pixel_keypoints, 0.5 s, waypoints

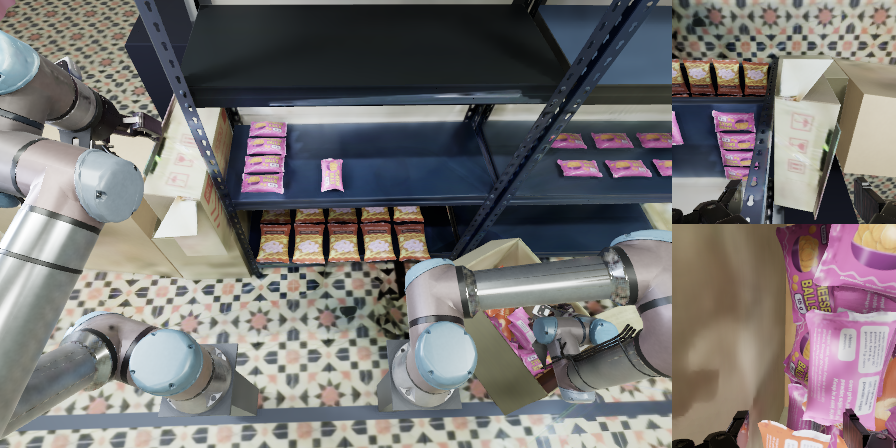R 723 321 1279, -1 7 100, -85 53 -4, 75. L -395 -168 698, -4 3 100, -100 4 -4, 88. Camera 1507, 2 -53 -85

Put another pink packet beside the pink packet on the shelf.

R721655514703639519682662499
